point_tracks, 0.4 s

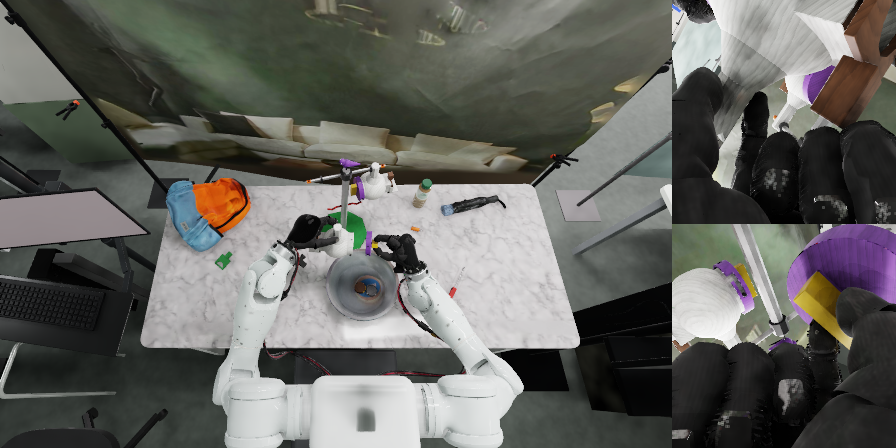R 122 62 1065, -99 -6 14, -3 97 22, 10, tips -14 -155 177, -13 -164 170, -14 -128 91, -2 -131 77, 6 -133 70. L 2 25 996, 97 18 18, 10 -91 40, 21, tips -30 147 195, -13 165 189, -29 126 96, -17 127 82, -2 122 75. Camera 1313, 0 -43 -90
0: (414.1, 246.5, 1.049)
1: (375.3, 239.3, 1.062)
2: (374.8, 248.5, 1.068)
3: (-0.014, -0.155, 0.177)
4: (-0.013, -0.164, 0.170)
5: (-0.014, -0.128, 0.091)
6: (-0.002, -0.131, 0.077)
7: (0.006, -0.133, 0.070)
10: (296.4, 225.1, 0.974)
11: (337.5, 226.2, 1.004)
12: (336.2, 239.1, 0.987)
13: (-0.030, 0.147, 0.195)
14: (-0.013, 0.165, 0.189)
15: (-0.029, 0.126, 0.096)
16: (-0.017, 0.127, 0.082)
17: (-0.002, 0.122, 0.075)

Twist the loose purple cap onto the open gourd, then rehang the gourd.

0: (404.6, 247.3, 1.045)
1: (365.9, 241.1, 1.048)
2: (365.4, 247.3, 1.053)
10: (296.4, 225.1, 0.974)
11: (337.1, 229.4, 1.000)
12: (336.5, 235.7, 0.992)
13: (-0.031, 0.148, 0.194)
14: (-0.014, 0.166, 0.190)
